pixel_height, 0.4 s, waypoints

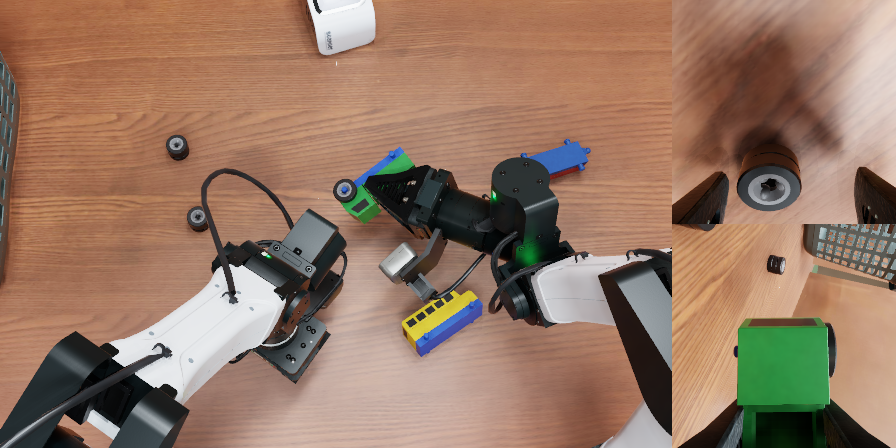R 63 808 330, -85 26 46, -31 -95 -2, 32. L -51 891 158, 2 100 -5, 82 -4 -57, 55. Camera 916, 2 94 33, 100 -2 0

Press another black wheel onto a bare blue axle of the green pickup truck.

R378187109500500500468 L275343026504498503501
